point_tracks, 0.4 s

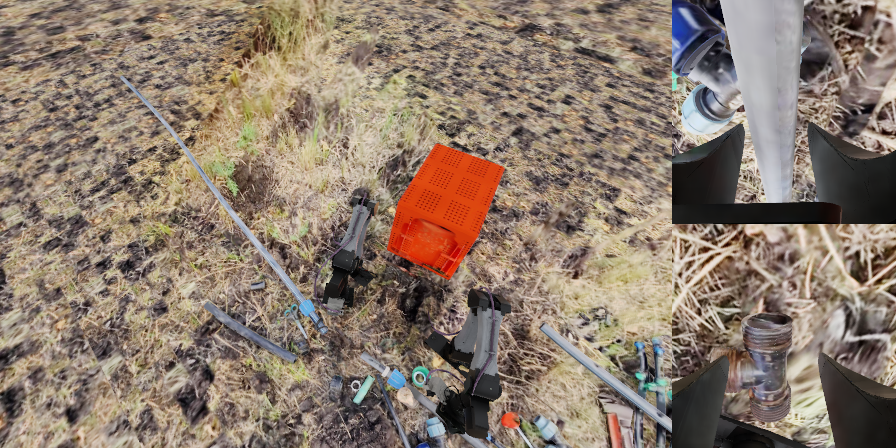R 12 318 1321, -7 84 55, -99 -13 7, 68. L 384 657 1037, -32 70 63, 53 -42 74, 47. Camera 1324, 0 -59 -81
0: (341.2, 278.6, 1.255)
1: (349.3, 301.4, 1.318)
2: (328.6, 298.3, 1.324)
10: (474.3, 411.5, 0.961)
11: (455.0, 414.5, 1.062)
12: (449.8, 432.6, 1.012)

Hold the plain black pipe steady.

0: (342.0, 283.2, 1.277)
1: (350.2, 305.2, 1.340)
2: (329.8, 302.1, 1.347)
10: (474.1, 412.1, 0.961)
11: (453.0, 421.1, 1.044)
12: (451.4, 426.5, 1.029)
